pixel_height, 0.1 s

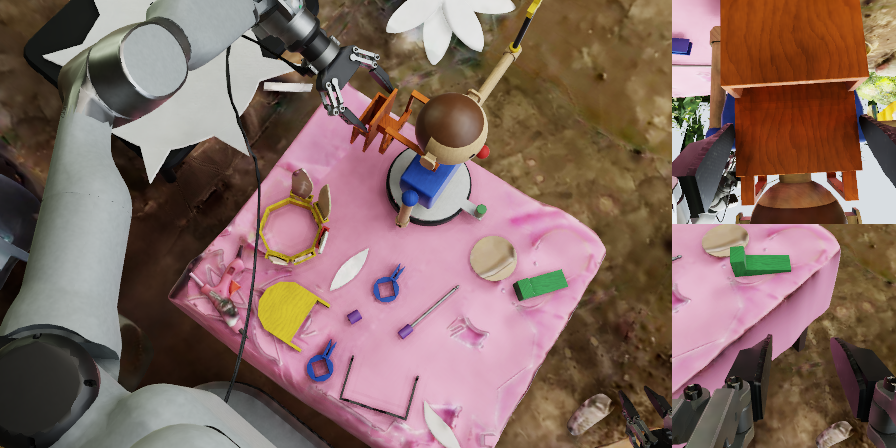R 466 1123 26, -13 68 72, 98 0 18, 41. L 73 1089 488, 69 54 -48, 56 1 83, 78. Camera 1275, 0 97 26, 100 0 0

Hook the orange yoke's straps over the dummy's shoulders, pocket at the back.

R635394152500500500499 L384114185500501499459
